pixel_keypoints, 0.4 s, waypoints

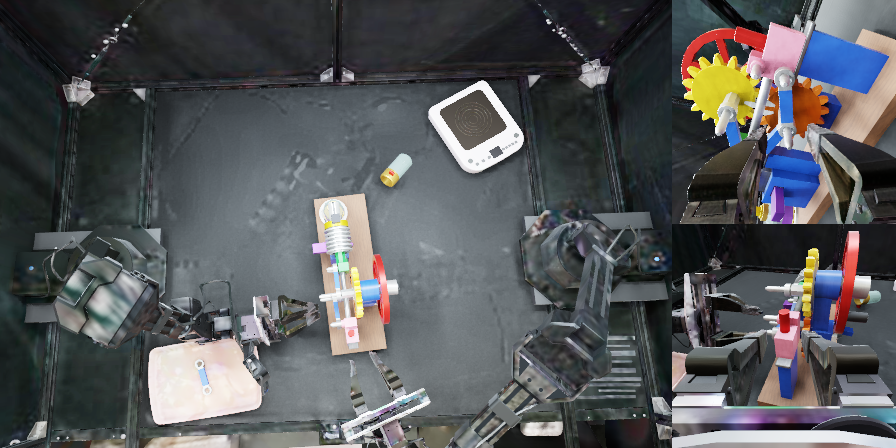R 47 239 868, -39 -82 42, 92 -36 14, 29. L -46 169 946, 99 -14 3, 5 53 85, 29. Camera 1053, 0 -23 -97

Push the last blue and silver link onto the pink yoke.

R557808498512715499541696500 L412647499476643501474627496
